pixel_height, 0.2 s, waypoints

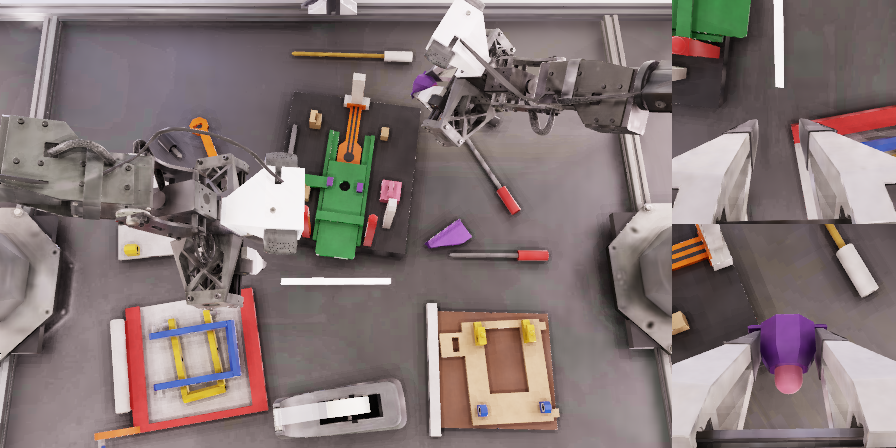R 139 717 413, -53 74 41, 51 -11 86, 27. L -77 647 169, 36 93 -1, 0 -1 -100, 22. Camera 798, 1 96 30, 100 -1 0

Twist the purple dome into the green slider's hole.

R419095089495506491487 L262287154501498498499
